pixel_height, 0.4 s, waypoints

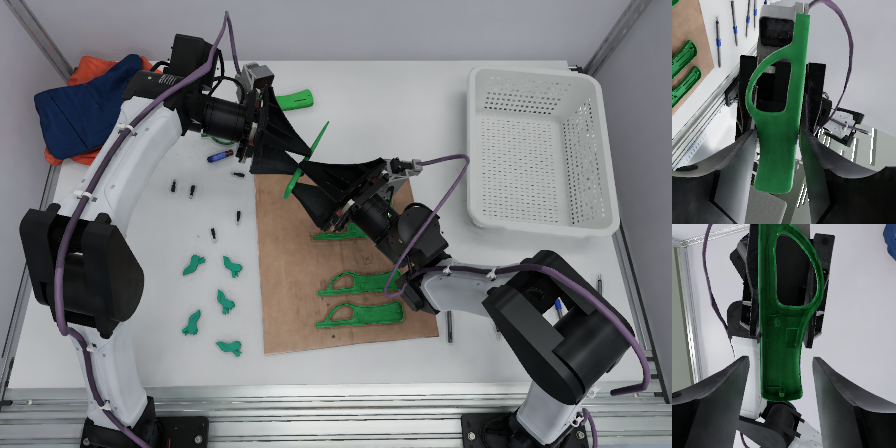R -36 630 345, -71 -16 68, -32 94 -11, 54. L -49 631 378, 94 34 -5, 35 -92 18, 32. Camera 870, 1 92 39, 100 -1 0

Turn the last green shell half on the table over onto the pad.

R306175239499502500497 L298158239500500500489
